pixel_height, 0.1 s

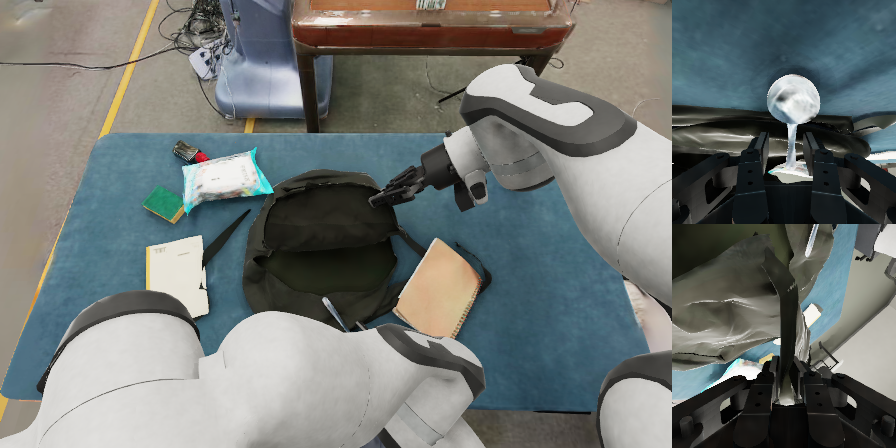R 70 628 332, -82 55 -18, -24 -60 -76, 11. L 21 814 94, -49 58 65, -80 -1 -60, 32. Camera 855, -2 91 40, 100 2 0

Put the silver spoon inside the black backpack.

R379198226500500500489 L355335036498500498501
